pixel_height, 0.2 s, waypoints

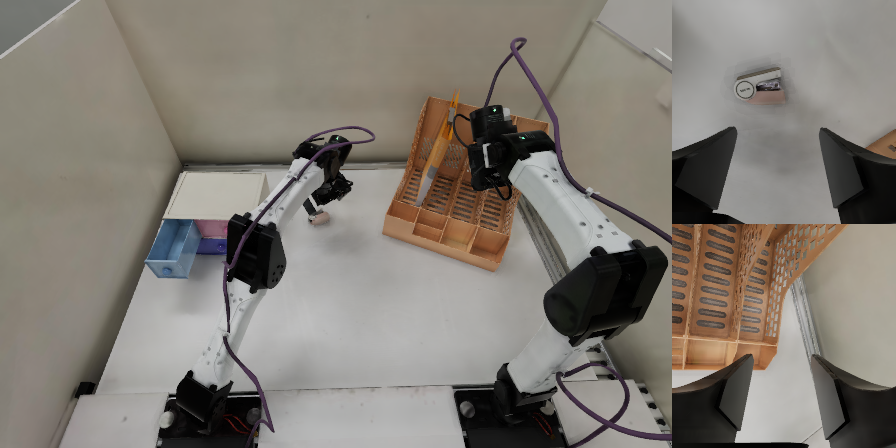R 381 532 551, 52 61 60, 84 -48 -24, 54. L -31 698 632, -15 86 49, 83 -16 53, 81. Camera 795, 0 78 62, 100 0 0

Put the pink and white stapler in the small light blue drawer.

R503181263500500500501 L320206089497496503501
